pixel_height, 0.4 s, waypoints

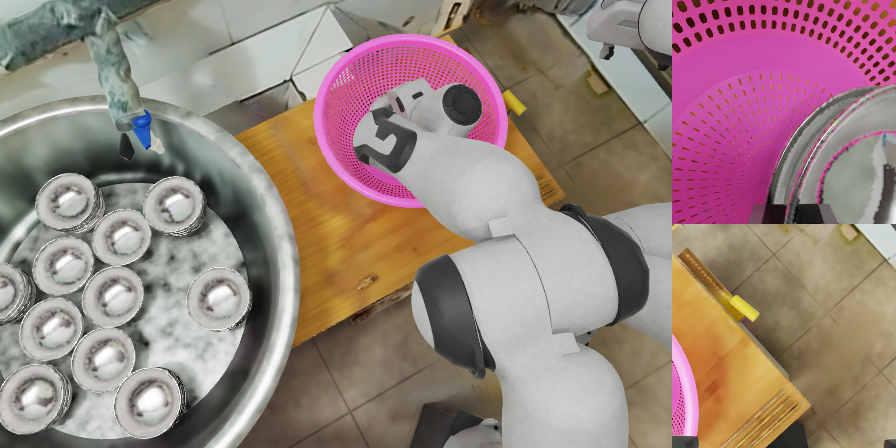R 483 653 476, 2 100 1, 97 -1 -25, 78. L 158 931 477, -15 95 28, -45 -32 83, 3. Camera 995, 0 96 29, 100 0 0

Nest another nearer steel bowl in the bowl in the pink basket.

R637058343 L408137064500500500541
